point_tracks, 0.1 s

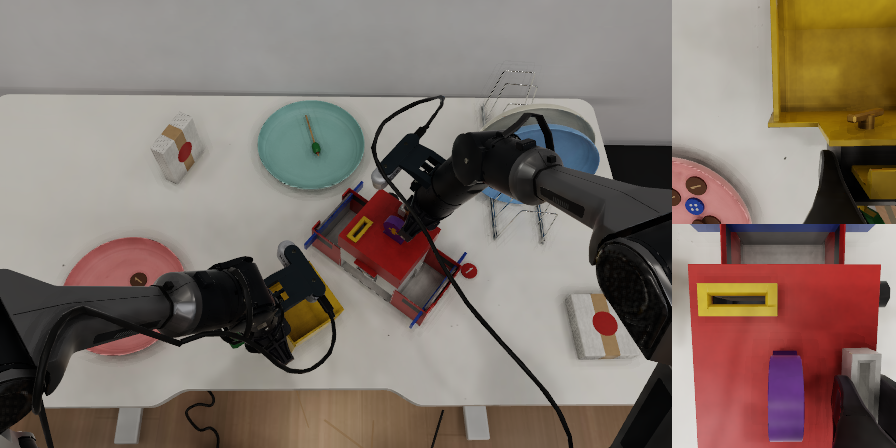R 120 -14 806, -22 29 93, 62 -69 36, 15. L -103 138 757, -3 31 95, 58 78 -24, 34. Camera 854, 2 -44 -90
0: (447.9, 186.4, 0.694)
1: (408.6, 222.8, 0.799)
2: (421.8, 206.9, 0.812)
10: (252.9, 307.9, 0.643)
11: (273.7, 337.2, 0.750)
12: (252.8, 306.0, 0.763)

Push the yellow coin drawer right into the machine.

0: (447.9, 186.3, 0.694)
1: (411.5, 219.3, 0.802)
2: (419.0, 210.2, 0.809)
10: (276.1, 320.5, 0.646)
11: (298.7, 338.0, 0.757)
12: (287.7, 325.8, 0.763)
